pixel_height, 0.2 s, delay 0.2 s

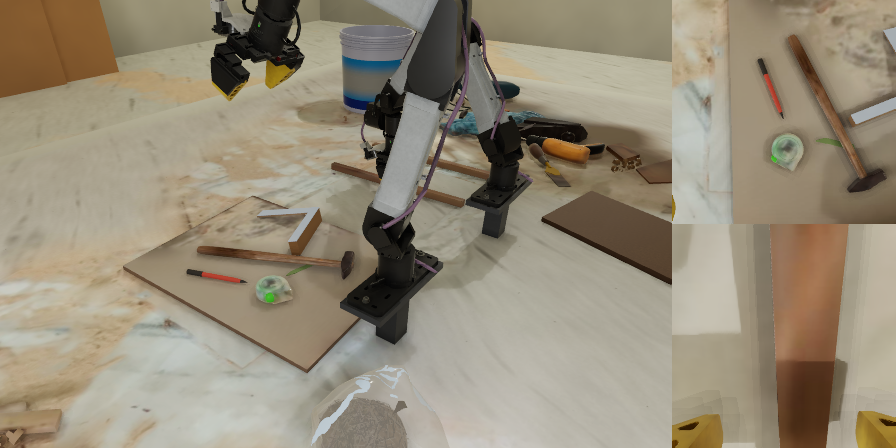R 170 622 1358, 3 100 -4, 58 2 81, 54. L -142 224 854, -39 88 28, 60 1 80, 94. Camera 649, 0 49 87, 100 0 0

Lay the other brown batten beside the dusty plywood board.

R407141122503501503501
